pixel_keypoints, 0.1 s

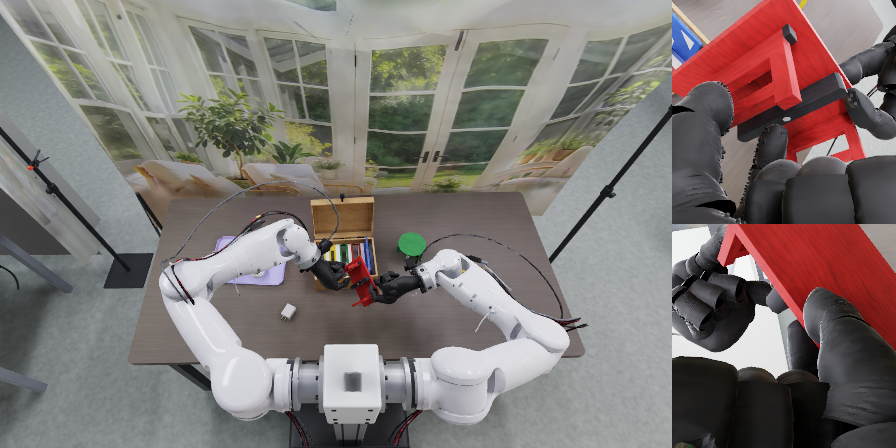R 114 197 1218, -59 27 76, 75 -18 64, 2, tips 20 -135 188, 18 -152 184, -2 -123 118, 10 -123 107, 24 -120 99. L 30 157 1239, 59 -8 80, 41 88 -22, 29, tips -23 120 197, -21 159 195, -28 122 116, -12 121 111, 6 120 103. Camera 1365, -2 -57 -82

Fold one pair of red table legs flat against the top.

R563584500535593502537592497t500500500 L489591498516592497508567499t500500500i500500500
